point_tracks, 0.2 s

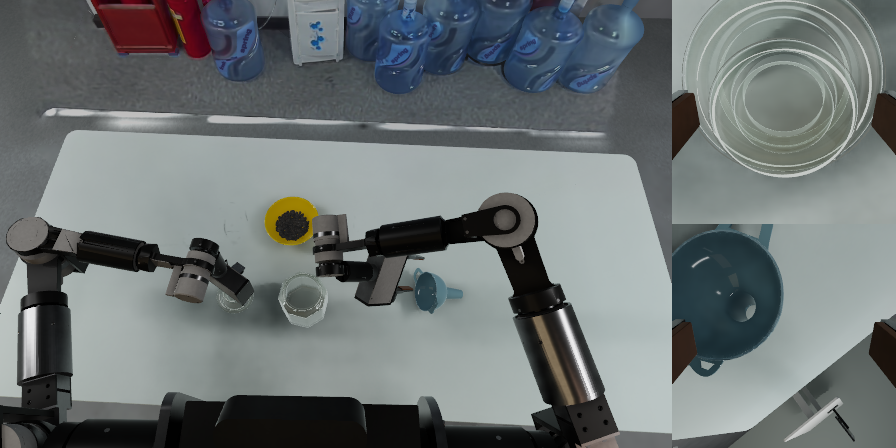R 187 118 1078, 68 9 73, 30 -94 -16, 74. L -265 177 1153, -1 44 90, 82 52 -25, 74. Camera 1162, 1 -44 -90
0: (383.4, 272.4, 0.990)
1: (407.0, 291.0, 1.085)
2: (420.0, 255.1, 1.070)
10: (223.0, 276.9, 1.045)
11: (247.0, 302.8, 1.141)
12: (219.4, 282.5, 1.164)

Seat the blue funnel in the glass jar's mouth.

0: (383.4, 272.3, 0.991)
1: (407.0, 290.7, 1.086)
2: (419.9, 255.3, 1.070)
10: (223.1, 276.9, 1.045)
11: (247.1, 302.9, 1.141)
12: (219.4, 282.5, 1.164)
